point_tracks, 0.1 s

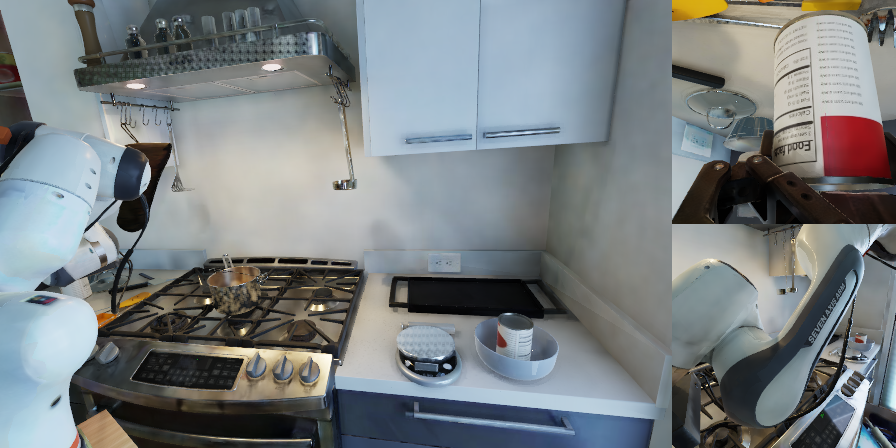R -862 164 1065, -53 57 62, -62 24 -75, 77. Camera 566, -7 -96 -25
0: (72.2, 255.6, 0.991)
1: (88.6, 269.3, 1.102)
2: (52.3, 280.0, 1.029)

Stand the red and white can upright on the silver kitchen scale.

0: (77.5, 239.1, 0.954)
1: (91.7, 255.4, 1.057)
2: (69.6, 260.6, 1.020)
